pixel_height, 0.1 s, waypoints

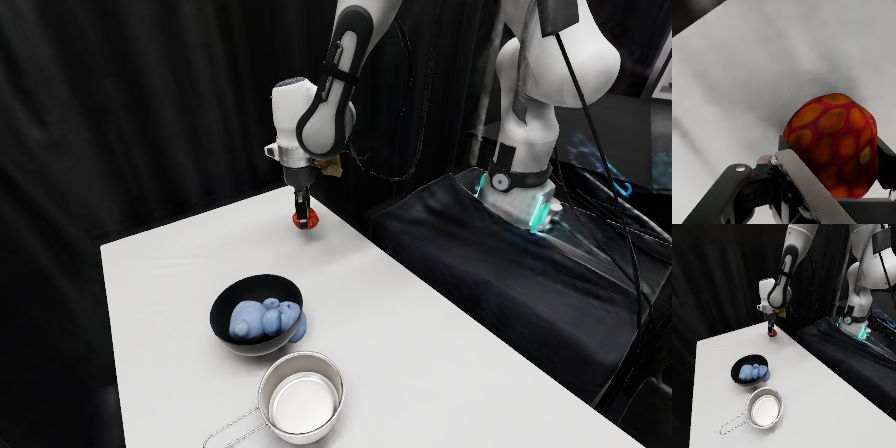R -99 480 728, 0 100 -1, 8 -1 -100, 54. Camera 533, -2 56 83, 100 3 0

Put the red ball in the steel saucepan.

R303218057501500499459
